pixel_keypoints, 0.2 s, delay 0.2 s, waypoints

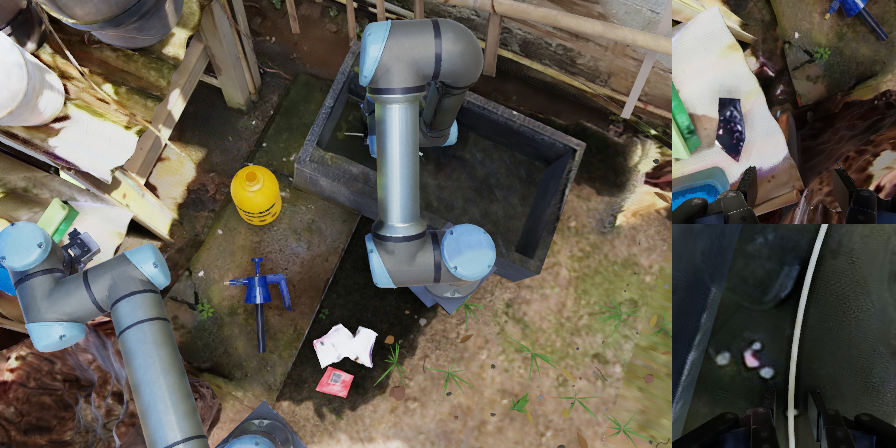R 94 -270 1800, -7 21 98, -13 97 -22, 30. L -523 130 1191, -16 32 94, 68 72 -13, 64. Camera 1727, 0 -23 -97

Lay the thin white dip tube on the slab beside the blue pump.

R536344502532354502530381501 L223576500254622500225572501
